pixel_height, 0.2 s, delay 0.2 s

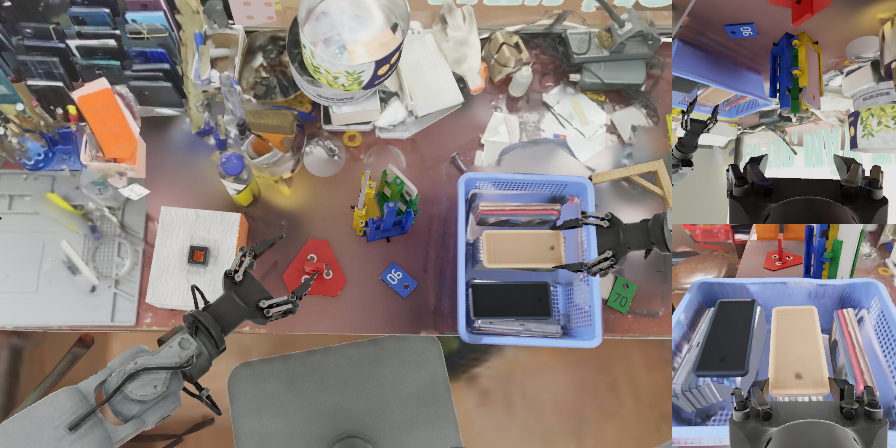R 398 1151 246, -74 67 0, 0 -1 100, 68. L -57 949 191, 66 38 65, -70 0 72, 76. Camera 1228, 0 97 25, 100 0 0

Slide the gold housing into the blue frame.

R560246099500500500491 L298256279500500500500
